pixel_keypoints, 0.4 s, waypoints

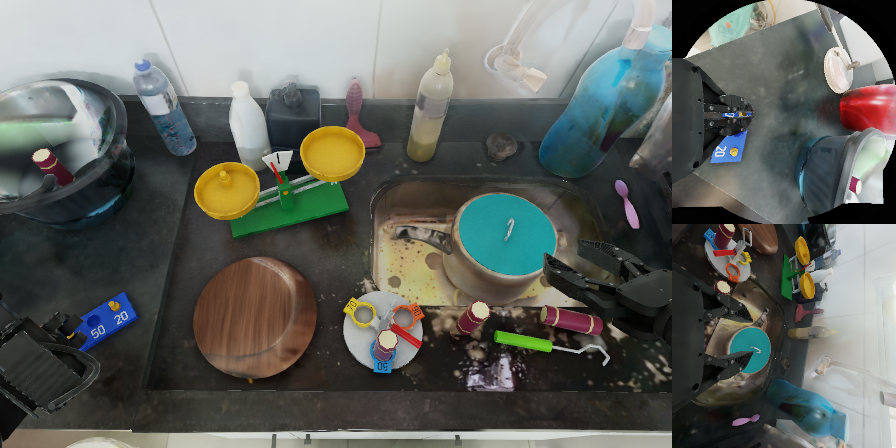R 339 44 594, -29 -38 88, 93 -31 18, 57. L -444 168 651, -48 4 88, 64 -66 38, 9. Camera 691, 0 -50 -87

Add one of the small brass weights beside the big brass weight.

R810610500708558499753531501 L216646455235614462223627468
